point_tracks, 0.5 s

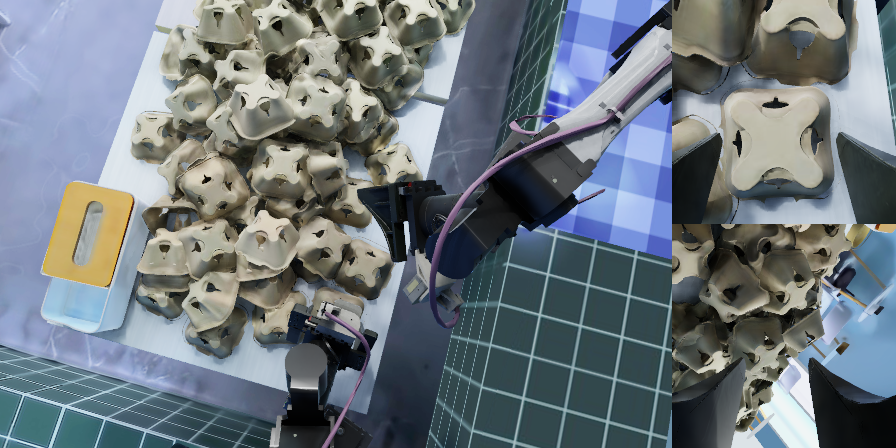R 59 -38 705, -69 5 72, -71 9 -69, 48. L -1 164 871, 28 -66 70, 94 34 -5, 87. Camera 919, 0 -17 -99
0: (450.0, 188.9, 0.618)
1: (392.6, 196.1, 0.728)
2: (361.1, 198.8, 0.681)
10: (314.4, 378.1, 0.787)
11: (364.2, 328.6, 0.868)
12: (306.8, 307.3, 0.874)

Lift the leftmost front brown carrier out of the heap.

0: (450.0, 188.8, 0.618)
1: (392.7, 196.1, 0.728)
2: (361.0, 198.7, 0.681)
10: (315.0, 377.6, 0.791)
11: (363.4, 327.8, 0.874)
12: (305.8, 308.4, 0.880)
